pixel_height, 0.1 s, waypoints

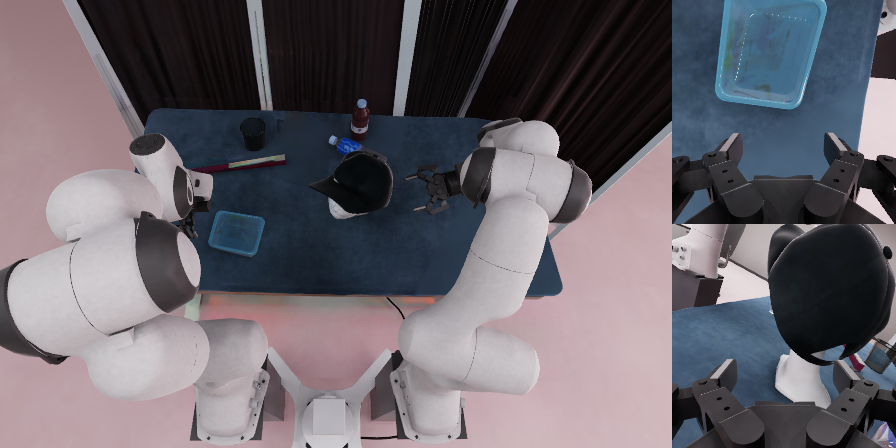R 248 981 649, -96 17 -21, -26 -42 87, 85. L -359 946 526, 0 100 2, 4 1 -100, 73. Camera 1092, 2 87 49, 100 -3 0

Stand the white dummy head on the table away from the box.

R399196082486515502500 L192224129498501501496
